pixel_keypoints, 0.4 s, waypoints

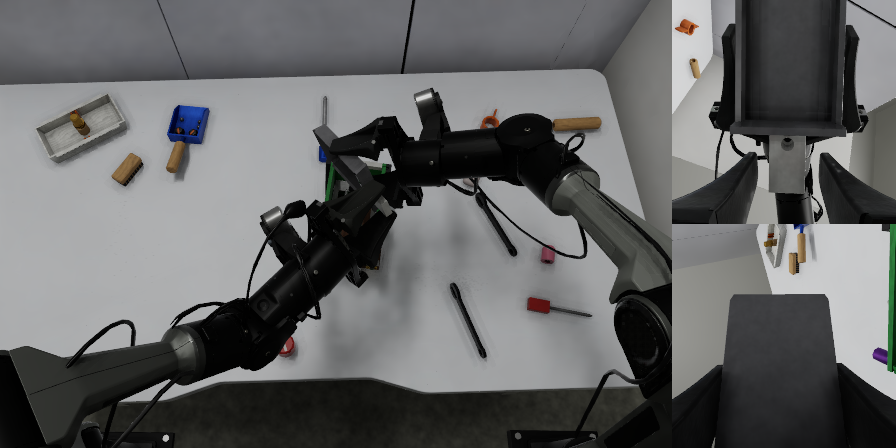R 19 -76 708, -91 -1 42, 34 59 73, 68. L 50 -23 650, 67 -70 25, -35 -60 -72, 44. Camera 853, -1 -40 -92

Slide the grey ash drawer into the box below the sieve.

R605408500508395522520431479 L473579502539464526544479478
